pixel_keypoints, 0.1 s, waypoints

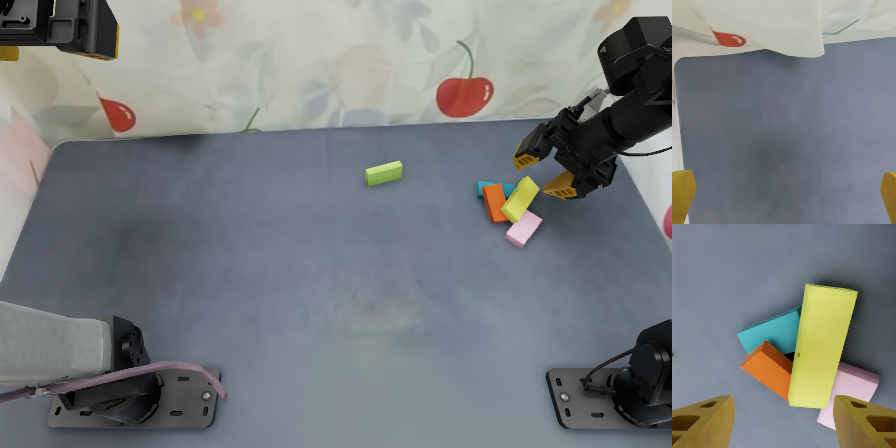R 303 -75 605, -32 32 89, 78 63 5, 48. L -290 -181 412, 2 9 100, 100 1 -2, 94. Camera 542, 0 -56 -83

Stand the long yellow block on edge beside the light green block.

R794356548699406520728451514 L120124500
